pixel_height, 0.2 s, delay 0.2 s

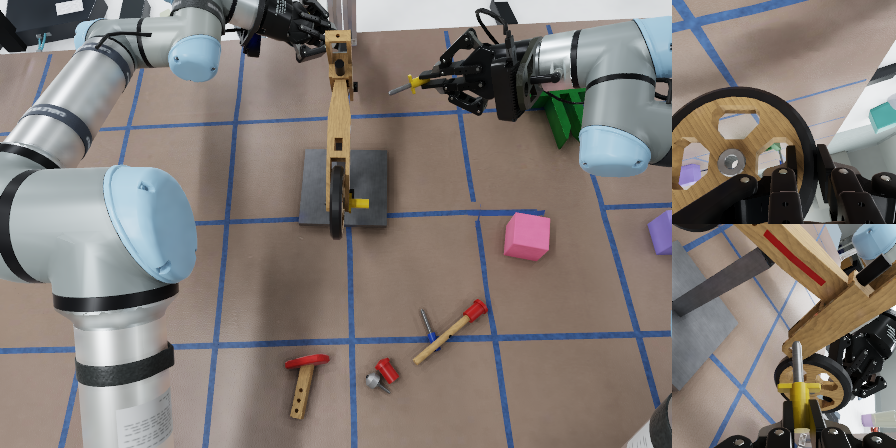R 120 583 516, -82 47 32, -28 -82 50, 14. L -29 650 679, 83 55 10, 5 -24 97, 18. Camera 801, -5 91 41, 100 6 0

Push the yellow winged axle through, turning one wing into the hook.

R421083194503510499487 L339041152500500500483
